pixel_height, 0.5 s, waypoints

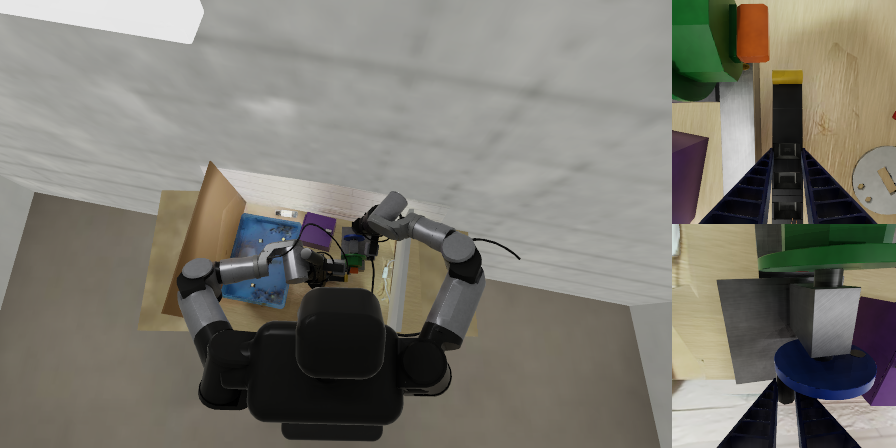R 108 1273 364, -16 99 0, -99 -16 4, 17. L -25 1298 204, 36 93 -2, -6 0 -100, 28. Camera 1362, 1 95 30, 100 -1 0

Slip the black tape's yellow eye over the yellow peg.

R363232089500500500483 L325275065500498501473
